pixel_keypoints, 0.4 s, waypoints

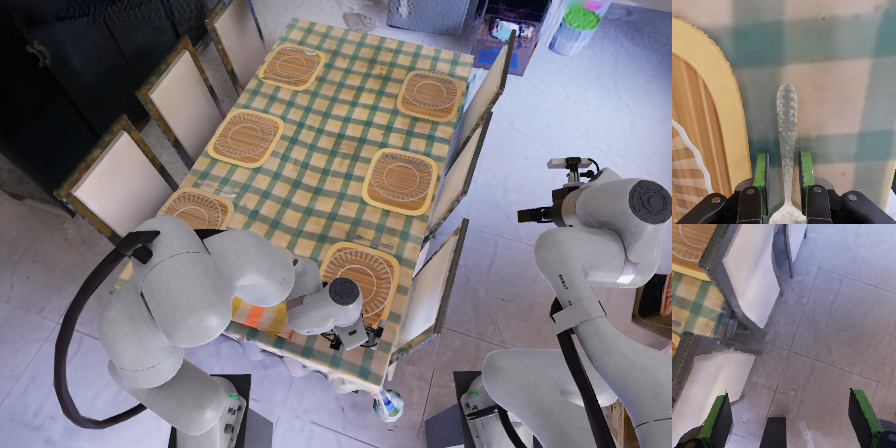R 479 -18 962, 1 4 100, 100 -5 -1, 88. L 17 323 1206, 0 51 86, -34 81 -48, 25. Camera 1225, -1 -51 -86

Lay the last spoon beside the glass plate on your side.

L507637473504670473510644477
